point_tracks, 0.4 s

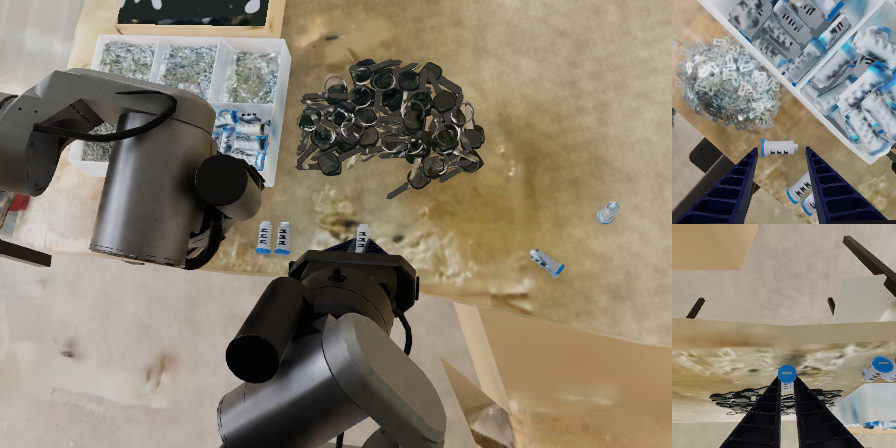R 28 25 707, 16 -25 95, -99 -5 16, 15. L -127 -6 737, -3 7 100, 77 -64 6, 50. Camera 715, -14 -22 -97
0: (344.8, 284.1, 0.593)
1: (377.2, 247.4, 0.705)
2: (345.6, 245.8, 0.710)
10: (205.8, 209.5, 0.617)
11: (248.0, 199.6, 0.739)
12: (200.1, 238.5, 0.734)

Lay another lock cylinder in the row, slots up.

0: (345.4, 285.0, 0.598)
1: (383.7, 248.9, 0.708)
2: (340.1, 246.6, 0.716)
10: (207.3, 212.1, 0.624)
11: (239.8, 209.4, 0.745)
12: (210.2, 233.3, 0.743)
